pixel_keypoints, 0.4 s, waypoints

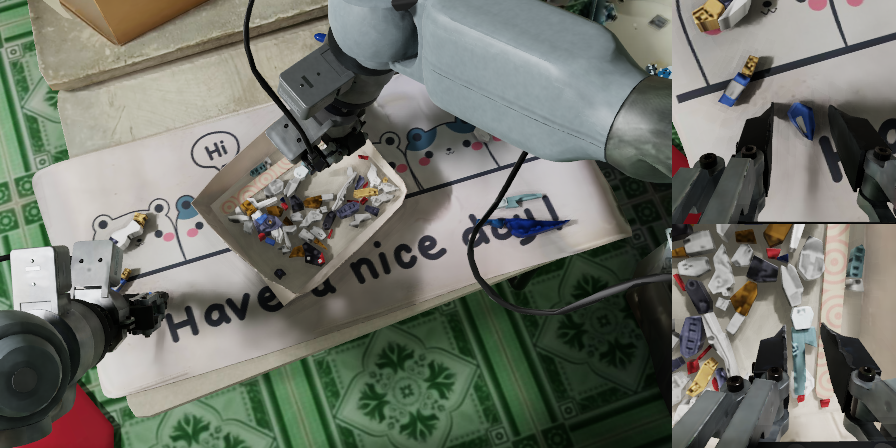R -34 -72 1019, -25 40 88, -66 -74 15, 21. L -214 84 983, 17 -10 98, 98 -5 -18, 34. Camera 980, 0 -30 -95

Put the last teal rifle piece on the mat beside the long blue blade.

R494341509481439507456397508 L269643500339609500290611500
